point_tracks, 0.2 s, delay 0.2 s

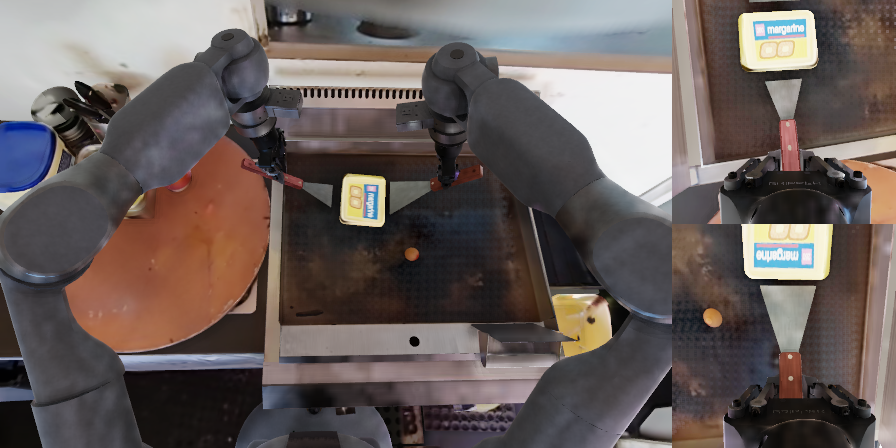R 228 -90 865, 19 39 90, 7 -92 39, 26. L -113 -102 889, 14 45 88, -13 89 -43, 22. Camera 965, 5 -39 -92
0: (448.0, 149.1, 0.757)
1: (445.3, 190.7, 0.856)
2: (444.5, 171.4, 0.874)
10: (267.5, 142.2, 0.783)
11: (281.7, 185.2, 0.880)
12: (285.3, 168.7, 0.898)

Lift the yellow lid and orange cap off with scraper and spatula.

0: (439.4, 153.2, 0.770)
1: (439.3, 188.3, 0.873)
2: (439.0, 180.0, 0.881)
10: (283.2, 146.8, 0.795)
11: (295.3, 184.0, 0.897)
12: (296.8, 176.3, 0.906)
